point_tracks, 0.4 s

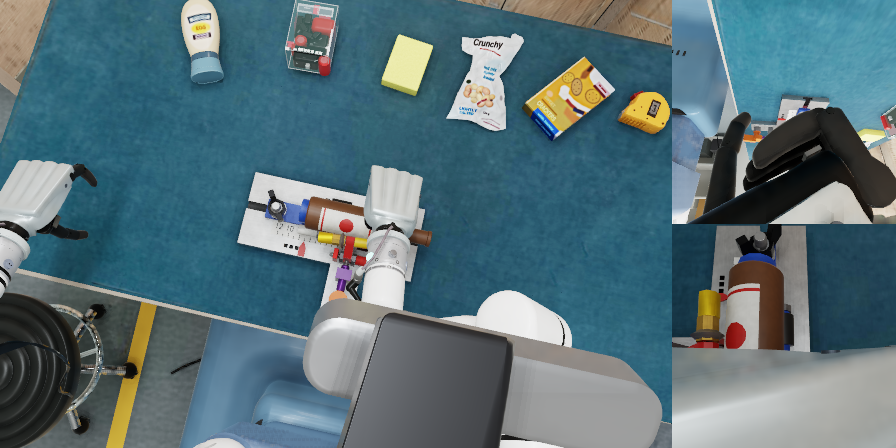R 55 -31 1050, -49 5 87, 23 -96 18, 0, tips -28 94 127, -33 108 127, -30 80 72, -46 83 67, -64 89 60. L -382 -24 958, 57 21 79, 9 -98 19, 70, tips 36 60 138, 39 143 136, 32 81 71, 49 85 65, 65 90 57. Camera 1125, 0 -19 -98
0: (411.9, 199.1, 0.946)
1: (367.7, 210.9, 1.048)
2: (370.3, 199.5, 1.052)
3: (-0.028, 0.094, 0.127)
4: (-0.033, 0.108, 0.127)
5: (-0.030, 0.080, 0.072)
6: (-0.046, 0.083, 0.067)
7: (-0.064, 0.089, 0.060)
10: (8.3, 188.5, 0.863)
11: (90.7, 180.0, 0.967)
12: (80.8, 237.6, 0.949)
13: (0.036, 0.060, 0.138)
14: (0.039, 0.143, 0.136)
15: (0.032, 0.081, 0.071)
16: (0.049, 0.085, 0.065)
17: (0.065, 0.090, 0.057)

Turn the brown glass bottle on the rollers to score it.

0: (412.8, 194.8, 0.954)
1: (369.0, 207.1, 1.056)
2: (371.5, 195.8, 1.060)
10: (8.4, 188.7, 0.863)
11: (91.0, 178.5, 0.967)
12: (80.5, 239.5, 0.949)
